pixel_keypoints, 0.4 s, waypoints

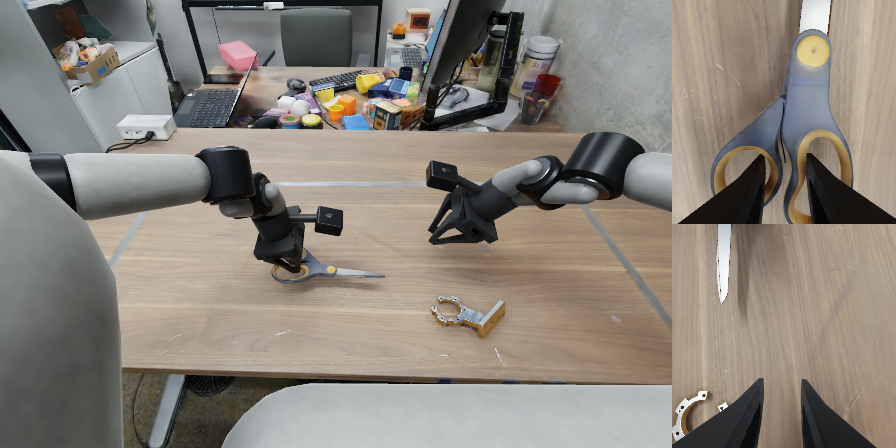R 174 18 579, -58 49 65, 17 -71 69, 23. L -74 70 603, 24 69 69, -3 71 -70, 25. Base. Camera 535, 0 -70 -72

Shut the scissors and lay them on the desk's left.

R663453493607533488604502495 L419489495447559522445546492 B500500500
